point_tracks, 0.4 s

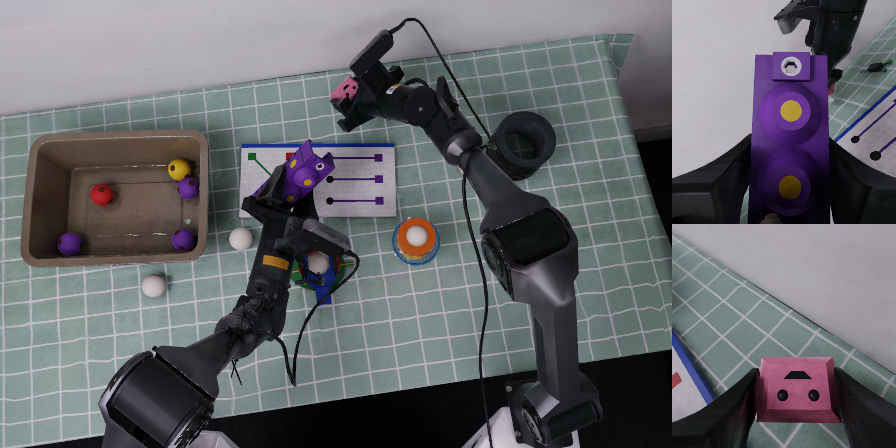R 22 -233 1006, -53 -28 80, 67 -72 19, 50. L -66 -68 897, 18 -91 38, 71 39 59, 49. Camera 1002, 0 -23 -97
0: (389.4, 100.0, 0.911)
1: (335.2, 106.0, 0.999)
2: (361.2, 79.7, 1.013)
10: (277.1, 251.0, 0.851)
11: (310.1, 190.2, 0.917)
12: (277.4, 171.3, 0.876)

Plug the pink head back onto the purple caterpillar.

0: (396.9, 95.6, 0.847)
1: (336.9, 99.8, 0.931)
2: (363.8, 85.5, 0.954)
10: (277.2, 251.0, 0.851)
11: (307.7, 188.9, 0.914)
12: (280.1, 172.8, 0.879)
